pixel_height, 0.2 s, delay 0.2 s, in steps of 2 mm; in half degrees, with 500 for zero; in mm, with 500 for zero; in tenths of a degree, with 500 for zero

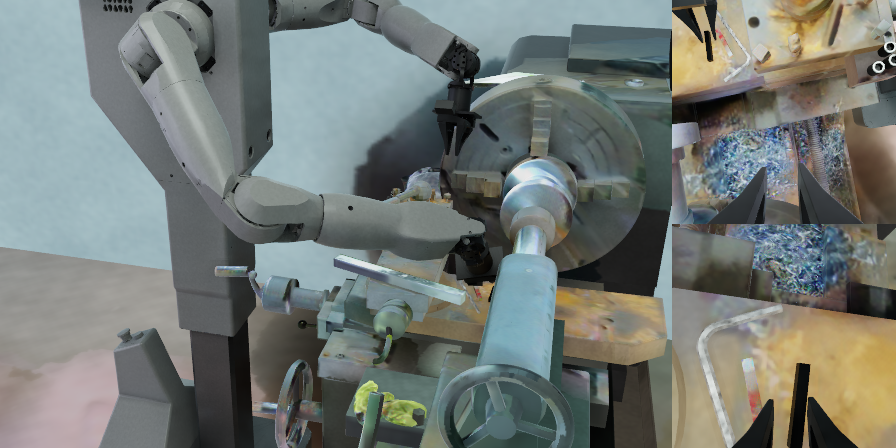R 334 889 1635, 31 77 56, 95 -24 -20, 21. L 276 669 1871, -13 90 -41, -89 7 44, 19. Base. Camera 1896, 0 42 91, 100 0 0

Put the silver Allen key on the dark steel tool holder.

R476278505487479516501 L452151613500500500501 B500500500
